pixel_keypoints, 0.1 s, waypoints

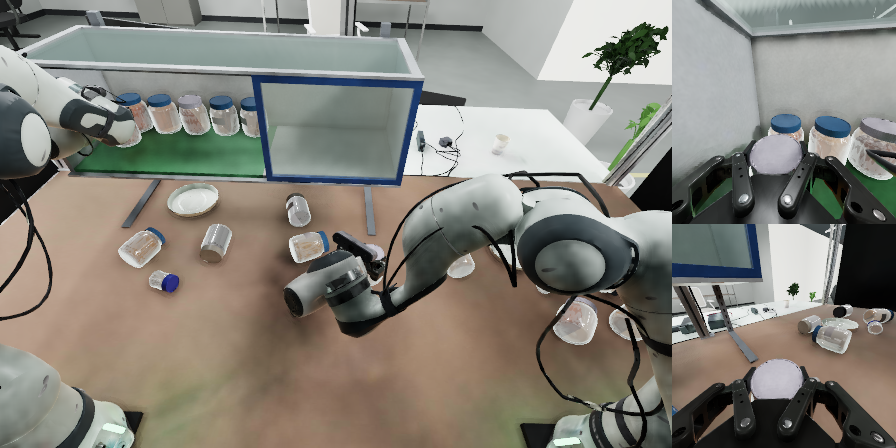R 113 86 942, 59 -22 77, 76 48 -44, 72. L -689 -353 990, -12 -52 85, 99 -6 10, 71. Camera 822, 3 -71 -71

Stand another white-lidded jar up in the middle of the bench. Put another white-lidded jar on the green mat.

R515565501527535498549555502 L261347503295333502268335504
